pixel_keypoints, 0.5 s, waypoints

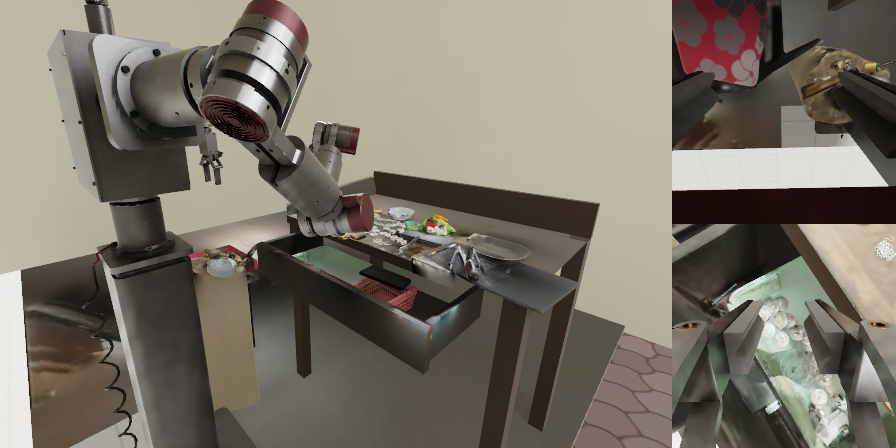R -74 9 1089, -10 66 75, 98 -6 18, 30. L -492 -161 1353, 2 95 31, 68 21 -71, 82. Camera 517, -1 -95 -31

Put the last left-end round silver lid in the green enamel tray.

R500444541498482549515484522
